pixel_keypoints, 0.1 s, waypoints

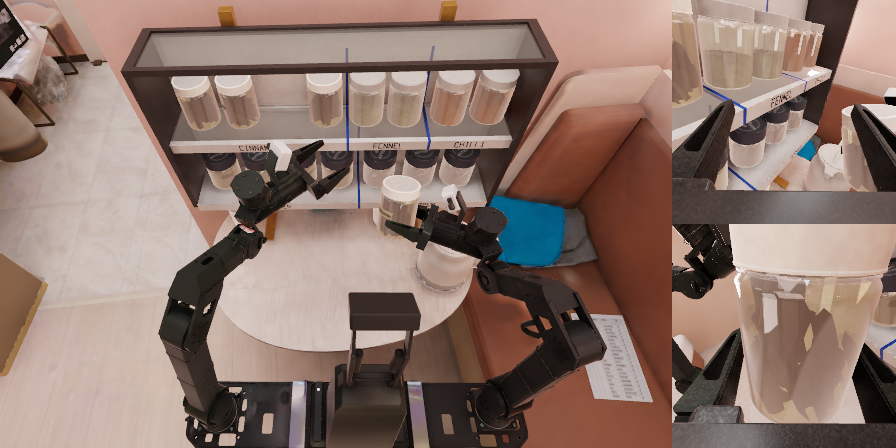R 126 -18 846, -92 -35 19, 35 -51 78, 79. L -7 -136 814, 80 -58 15, 54 60 -59, 98. Camera 1320, -3 -56 -82

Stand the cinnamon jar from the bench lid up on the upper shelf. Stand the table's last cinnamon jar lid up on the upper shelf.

R612517500555497520562478482 L451456522515442506491394521
